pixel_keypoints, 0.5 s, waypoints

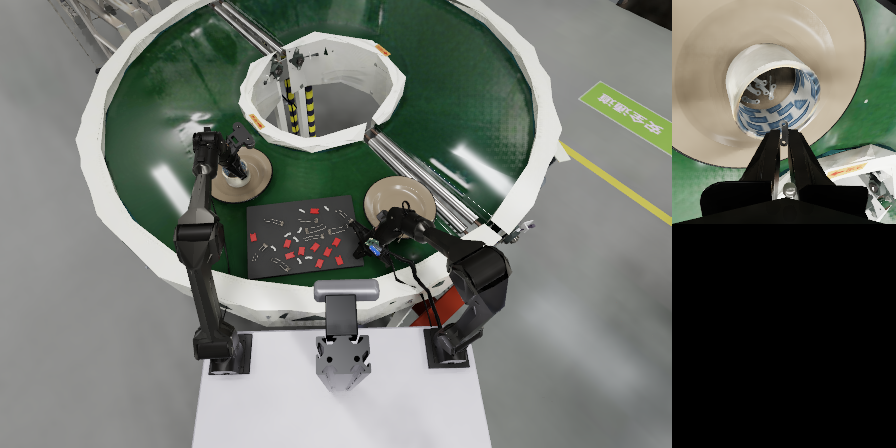R 64 93 1042, -44 45 78, -65 -75 7, 0. L -327 -200 1112, -1 1 100, -65 -76 0, 6. Camera 997, 0 -46 -89

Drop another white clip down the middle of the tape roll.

R542523509523552509519544509 L389398476395398478407418480
